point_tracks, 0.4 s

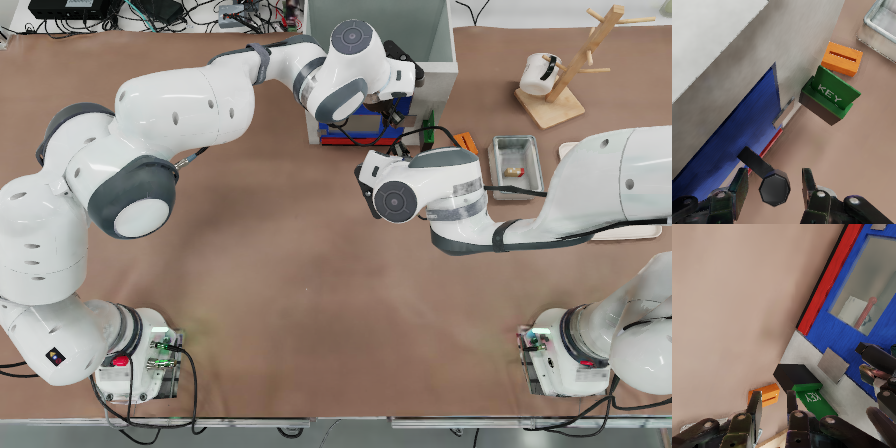R 178 -142 947, 25 -30 92, -43 -89 -18, 22. L 129 -269 994, 30 12 95, 61 74 -28, 46. Camera 1043, -1 -35 -94
0: (406.5, 173.8, 0.836)
1: (414.1, 172.5, 0.950)
2: (407.1, 156.4, 0.943)
10: (378.1, 96.1, 0.880)
11: (396.2, 125.1, 0.984)
12: (379.2, 107.8, 1.003)

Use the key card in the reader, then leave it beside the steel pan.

0: (452.7, 135.9, 0.849)
1: (453.2, 141.7, 0.965)
2: (438.5, 132.5, 0.966)
10: (378.2, 96.1, 0.880)
11: (396.3, 125.2, 0.984)
12: (379.3, 107.9, 1.003)
